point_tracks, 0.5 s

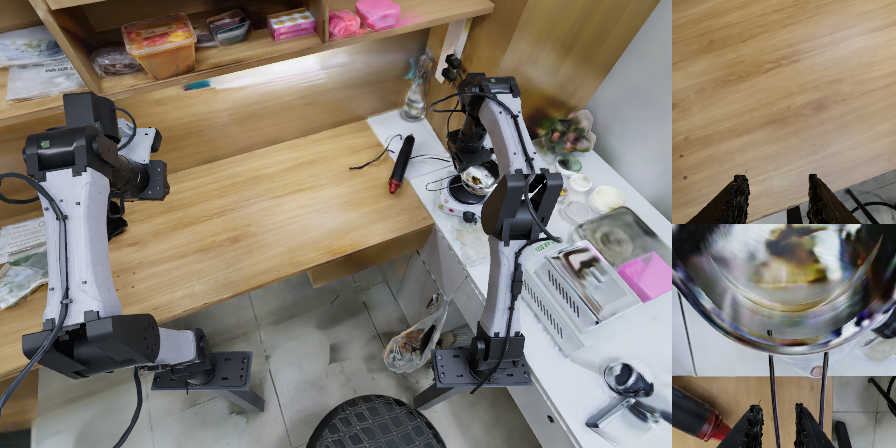R 318 -146 921, 8 46 89, 32 83 -46, 17. L -345 -68 698, -1 9 100, 100 -2 1, 29. Camera 857, 0 -54 -84
0: (472.3, 135.5, 0.815)
1: (456.7, 161.6, 0.930)
2: (463.7, 172.7, 0.912)
10: (122.1, 175.2, 0.578)
11: (170.9, 188.7, 0.698)
12: (145.2, 189.2, 0.697)

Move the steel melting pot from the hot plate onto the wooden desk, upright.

0: (471.2, 138.7, 0.819)
1: (456.5, 166.2, 0.932)
2: (463.6, 177.2, 0.913)
10: (122.2, 175.3, 0.578)
11: (171.1, 188.8, 0.698)
12: (145.2, 189.3, 0.697)
